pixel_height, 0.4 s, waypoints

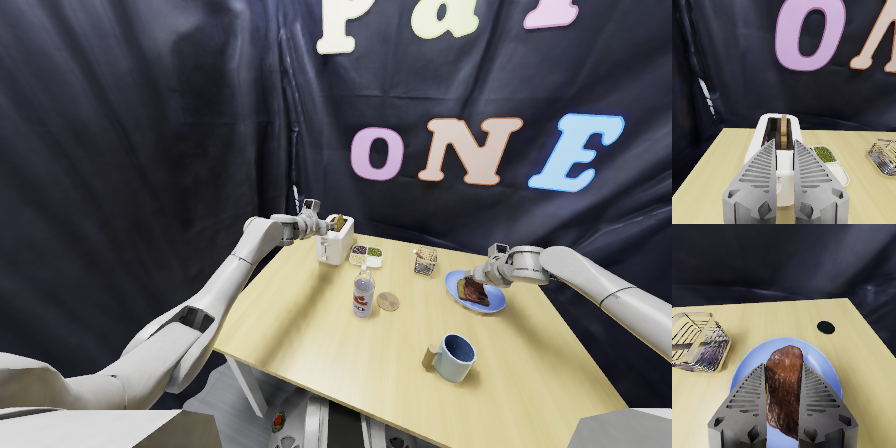R 568 586 571, 25 77 59, 92 0 -39, 63. L -28 427 746, 37 42 83, 93 -9 -37, 30. Base. Camera 660, 0 50 87, 100 0 0

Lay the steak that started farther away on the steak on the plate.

R475281066500500500495 L330224233500500500501 B500500500
